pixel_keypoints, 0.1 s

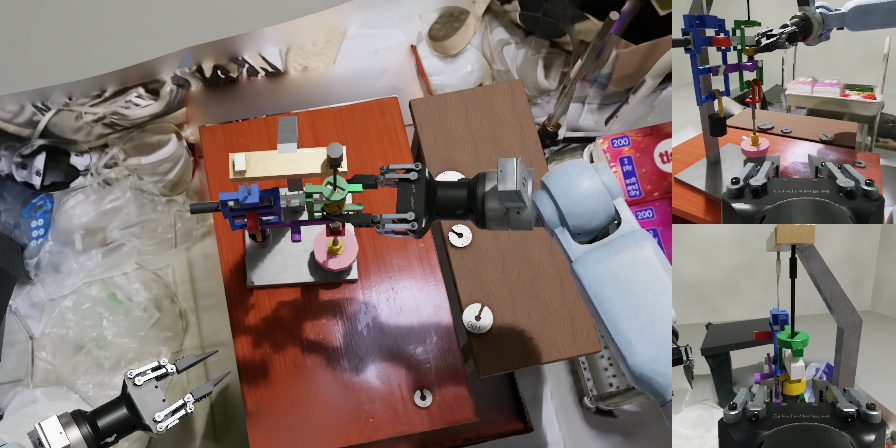R 2 -29 1148, -96 0 27, 9 -95 30, 40. L -156 185 1187, 82 -41 40, 53 81 -25, 32. Camera 1352, 0 -30 -95

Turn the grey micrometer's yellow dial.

R595466501500479506502457495 L299777500390733500373687500
